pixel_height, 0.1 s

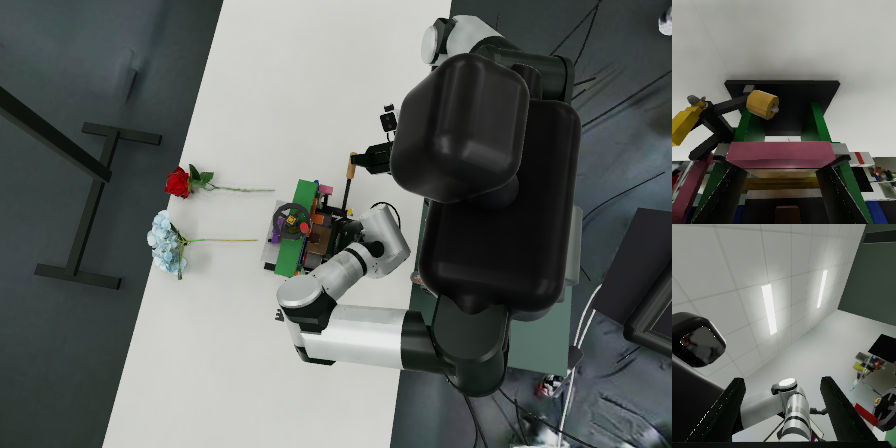R 78 845 332, -68 -70 -23, -73 68 9, 79. L -10 1116 208, -49 87 11, -23 0 -97, 70. Camera 1250, 0 97 22, 100 0 0

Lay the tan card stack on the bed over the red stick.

R373158405500500500501 L330242133500500500459
